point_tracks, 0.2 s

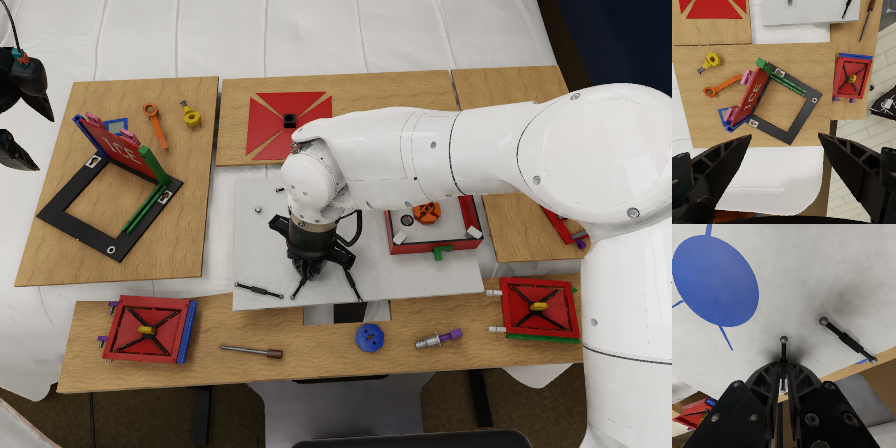R -51 87 723, -14 63 77, 86 46 -22, 7. L -428 -120 601, 0 44 90, 6 89 -44, 83. Camera 735, 0 -44 -90
0: (312.9, 232.3, 0.631)
1: (299.4, 271.3, 0.726)
2: (312.7, 279.0, 0.720)
10: (-30.4, 75.9, 0.493)
11: (25.5, 170.1, 0.578)
12: (44.0, 111.9, 0.624)

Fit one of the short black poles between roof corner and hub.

0: (313.2, 224.3, 0.607)
1: (300.9, 266.9, 0.701)
2: (311.1, 272.8, 0.697)
10: (-30.5, 76.1, 0.493)
11: (25.4, 170.2, 0.578)
12: (44.0, 111.9, 0.624)
